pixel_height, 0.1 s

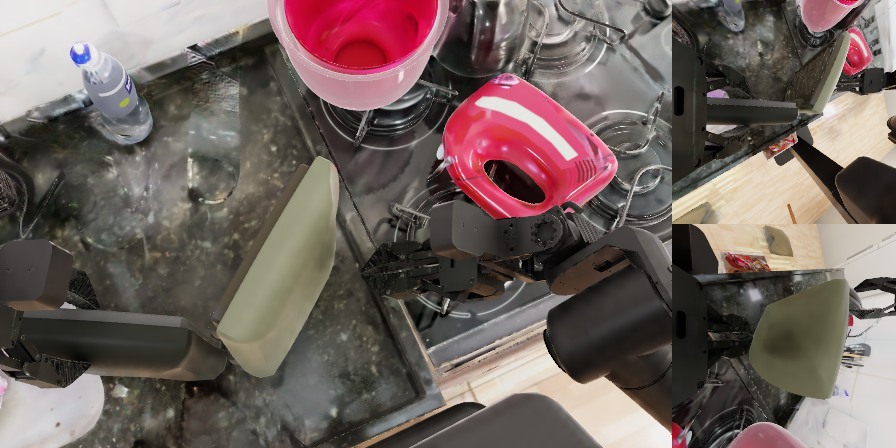R 41 909 211, -74 67 4, 5 0 100, 0. L -250 794 119, 39 92 -9, -6 -7 -100, 52. Camera 1039, 0 96 29, 100 0 0

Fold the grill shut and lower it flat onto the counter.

R362271132500500500500 L089331244500509500459
